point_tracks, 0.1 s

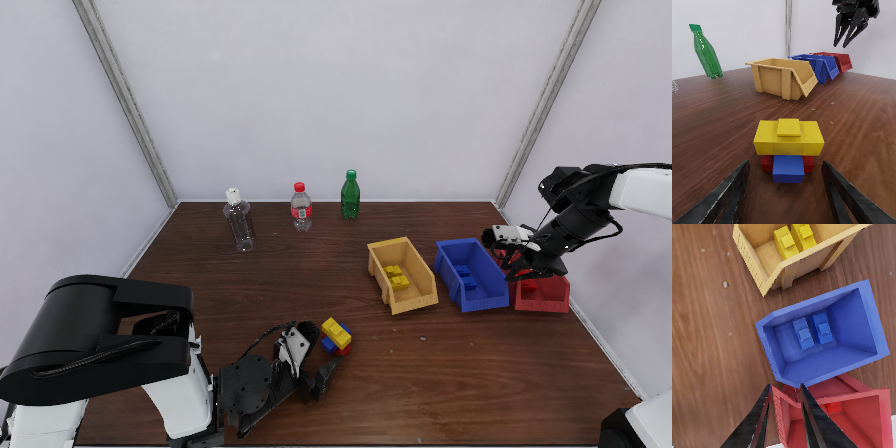R 365 101 593, -34 66 68, 18 -66 73, 30. L -21 243 559, 71 -26 66, 69 45 -56, 72. Camera 575, 0 -77 -63
0: (558.8, 236.2, 0.512)
1: (512.5, 281.6, 0.575)
2: (506.1, 262.9, 0.612)
10: (273.8, 385.1, 0.481)
11: (341.4, 363.4, 0.534)
12: (310.4, 331.1, 0.585)

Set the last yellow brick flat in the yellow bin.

0: (542.7, 237.7, 0.496)
1: (491.6, 278.8, 0.566)
2: (489.7, 260.3, 0.600)
10: (273.8, 385.1, 0.481)
11: (341.6, 363.5, 0.534)
12: (310.3, 330.9, 0.585)
